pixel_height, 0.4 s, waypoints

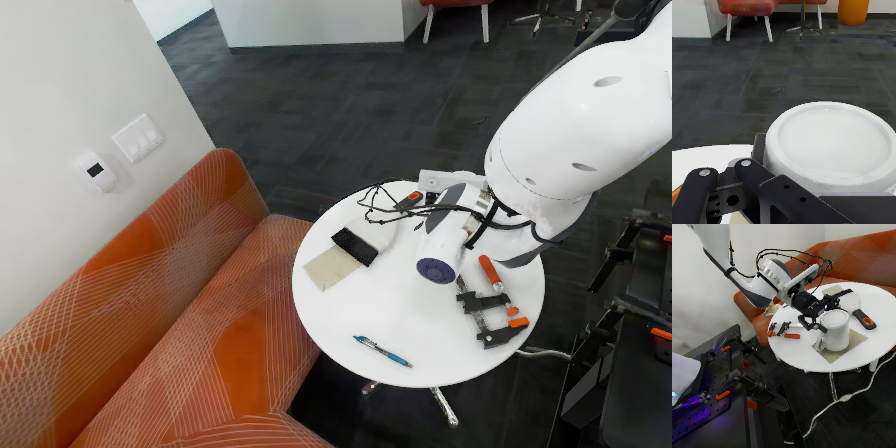R 198 606 648, 37 25 90, 92 2 -38, 86. Camera 718, -15 72 68, 98 20 0

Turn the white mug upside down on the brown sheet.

R464183111500502498460
